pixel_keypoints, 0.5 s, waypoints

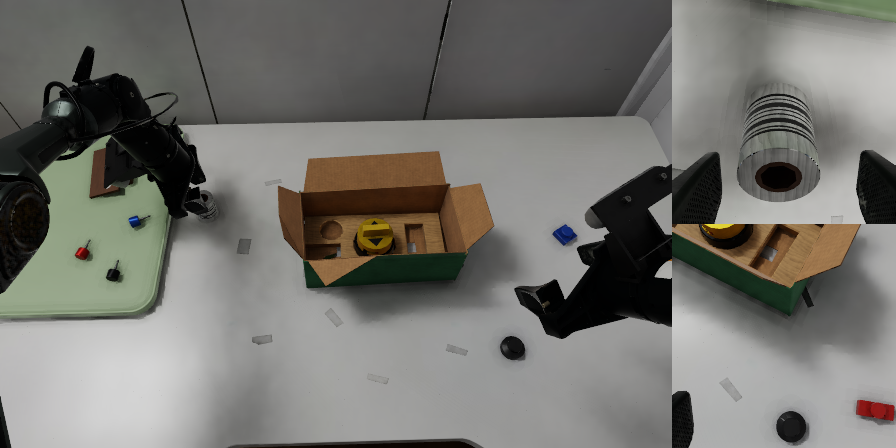R 242 56 530, -30 1 95, 85 -45 27, 88. L -224 -49 791, 25 46 85, -20 -83 51, 56. Camera 698, 0 -53 -85

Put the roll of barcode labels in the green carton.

R822596500684611501753543499 L331407529369447520372493528
